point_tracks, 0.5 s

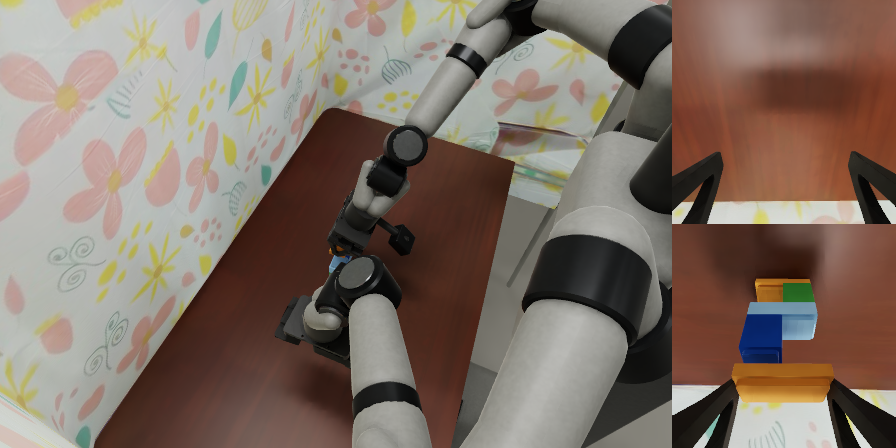R 14 29 963, -31 46 83, -36 75 -55, 62. L -18 200 795, 1 60 80, 91 32 -25, 89. Camera 930, 0 -59 -81
0: (365.8, 209.0, 0.863)
1: (350.5, 222.9, 0.986)
2: (335.6, 255.6, 0.941)
10: (323.0, 315.0, 0.699)
11: (356.6, 362.6, 0.781)
12: (294.4, 336.5, 0.808)

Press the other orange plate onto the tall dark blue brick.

0: (364.6, 210.6, 0.870)
1: (348.3, 227.5, 0.987)
2: (336.5, 253.2, 0.952)
